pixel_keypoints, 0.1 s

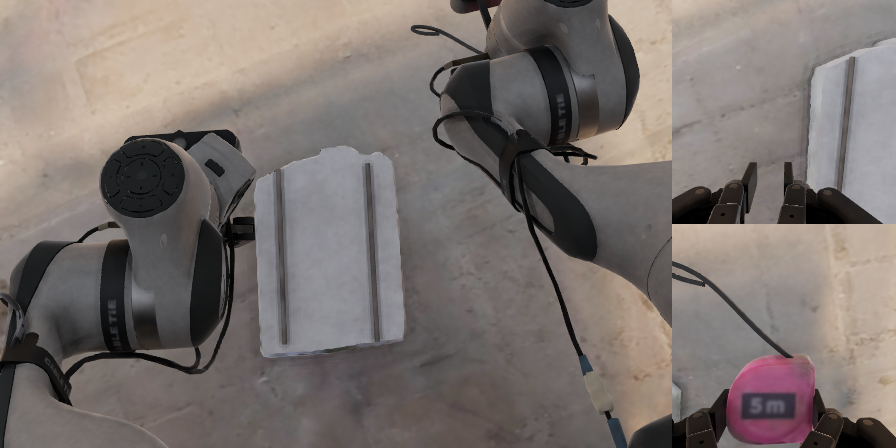R 210 -175 1091, 1 13 99, 97 -22 2, 68. L -159 24 1022, -1 17 99, 100 -7 2, 26. Camera 1180, 0 -16 -99

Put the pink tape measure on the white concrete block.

R666292477629341480666334479 L321527478360548481325550481
